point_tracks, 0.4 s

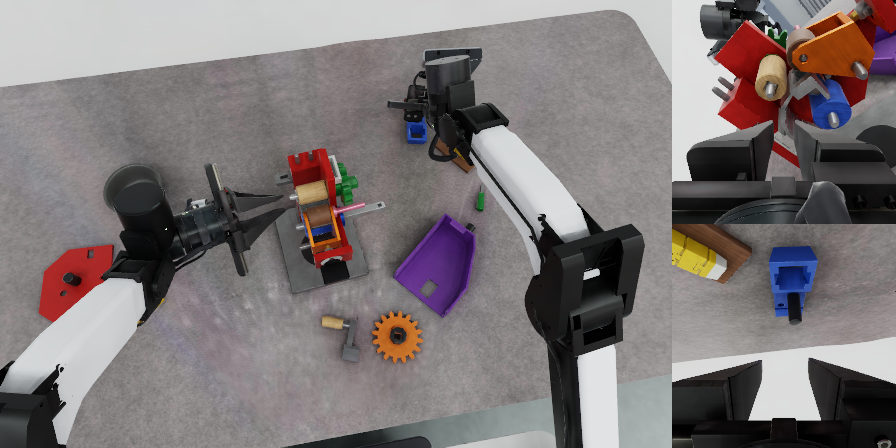R 172 -226 799, 1 -43 90, -100 -8 -2, 38. L -88 -29 652, 89 -32 33, 19 91 37, 17. Camera 748, 0 -39 -92
0: (444.1, 113.7, 0.691)
1: (446.3, 101.5, 0.800)
2: (414.5, 98.8, 0.799)
10: (196.4, 231.1, 0.612)
11: (279.5, 216.1, 0.658)
12: (273.5, 193.1, 0.645)

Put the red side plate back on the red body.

0: (444.1, 113.7, 0.691)
1: (446.3, 101.5, 0.800)
2: (414.5, 98.9, 0.799)
10: (189.6, 234.1, 0.605)
11: (271.7, 217.9, 0.661)
12: (265.4, 194.3, 0.649)
